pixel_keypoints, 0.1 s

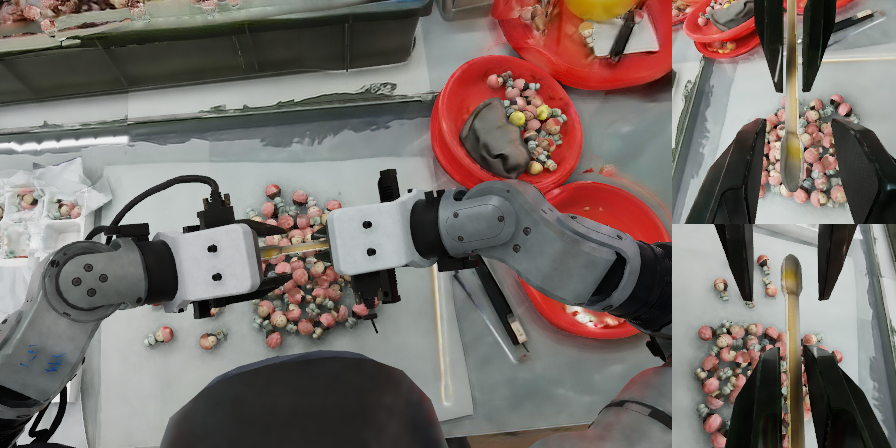R -11 19 532, -79 14 60, -14 -99 5, 11. L -53 29 519, 77 -7 63, 14 99 -6, 35. Camera 675, 0 -30 -95

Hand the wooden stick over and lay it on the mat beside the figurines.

R605501498490543498487511497 L316572510448594509439497509
